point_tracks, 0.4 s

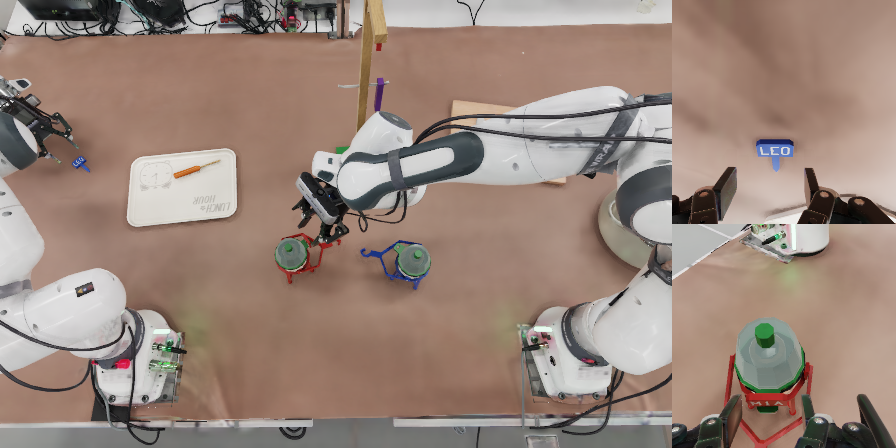R -64 22 951, -50 62 61, -59 -76 28, 50. L -780 -206 1158, 49 65 58, 63 -72 27, 56. Camera 1045, -1 -36 -93
0: (334.4, 200.4, 0.878)
1: (317.9, 244.5, 0.942)
2: (301.0, 222.1, 0.961)
10: (28.2, 120.0, 1.088)
11: (77.7, 144.3, 1.168)
12: (56.4, 162.0, 1.148)

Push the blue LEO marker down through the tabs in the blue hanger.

0: (342.8, 192.2, 0.855)
1: (326.0, 238.4, 0.918)
2: (308.4, 215.8, 0.938)
10: (34.3, 124.7, 1.100)
11: (82.9, 148.3, 1.182)
12: (61.7, 166.0, 1.161)
